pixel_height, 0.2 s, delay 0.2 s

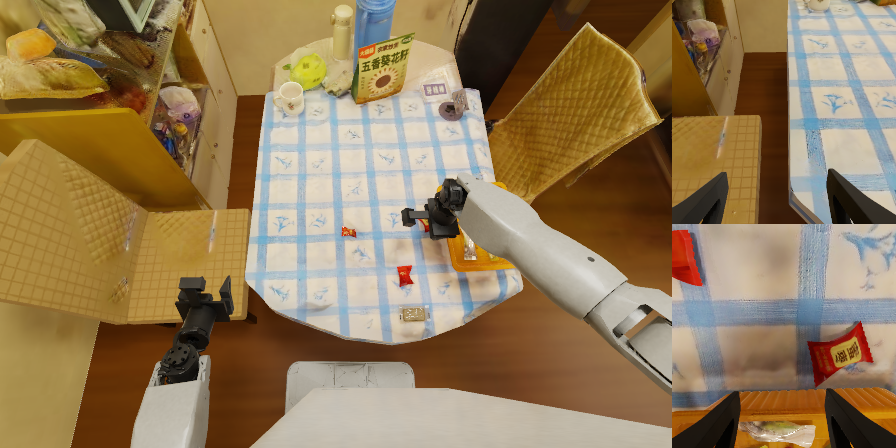R 273 850 353, 0 100 0, -4 0 100, 51. L -284 771 188, 0 47 89, 100 0 0, 61. Base. Head 0 66. Camera 959, 0 92 40, 100 0 0

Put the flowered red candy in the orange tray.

R413228101500503500501 L215281188500500500501 B500500500 E500500
